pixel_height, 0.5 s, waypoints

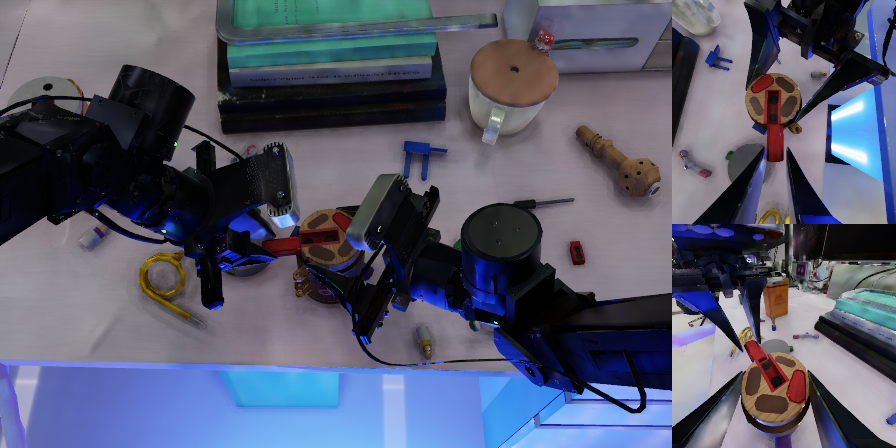R -7 593 301, -86 26 45, 46 -1 89, 68. L -75 582 294, 60 80 7, 14 -1 -99, 17. Camera 682, -1 88 48, 100 1 0

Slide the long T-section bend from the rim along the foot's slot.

R333242090500498501459 L258243100501500499493
